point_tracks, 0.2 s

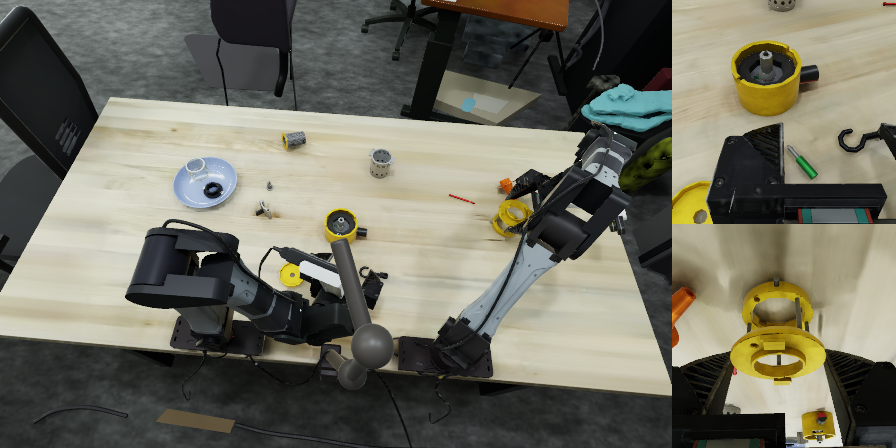R 454 -25 934, -37 42 83, -15 85 -50, 84. L 33 93 848, 38 -56 73, 91 36 -19, 93. Camera 846, 2 -50 -87
0: (555.5, 190.5, 0.834)
1: (512.9, 197.5, 0.960)
2: (516.8, 231.7, 0.908)
10: (329.7, 301.5, 0.760)
11: (372.9, 273.7, 0.837)
12: (328.0, 254.9, 0.859)

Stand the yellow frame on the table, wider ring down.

0: (556.0, 190.1, 0.831)
1: (513.9, 203.2, 0.946)
2: (516.3, 224.1, 0.915)
10: (329.7, 297.9, 0.755)
11: (374.0, 270.2, 0.830)
12: (328.7, 252.3, 0.856)
